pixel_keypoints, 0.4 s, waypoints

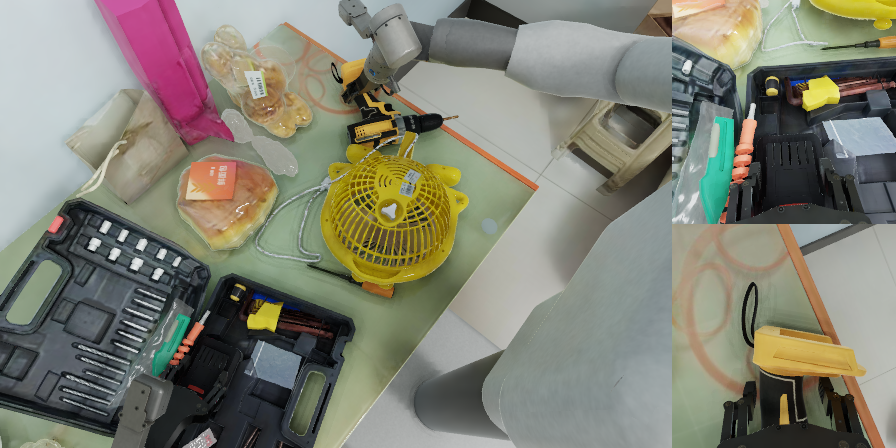R 57 -281 919, -14 3 99, 88 -45 14, 59. L -204 226 660, 30 -49 82, 93 33 -15, 57. Camera 758, 0 -41 -91

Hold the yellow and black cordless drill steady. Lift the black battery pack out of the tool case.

R538273504511315504541294503 L318824504389733504348707503
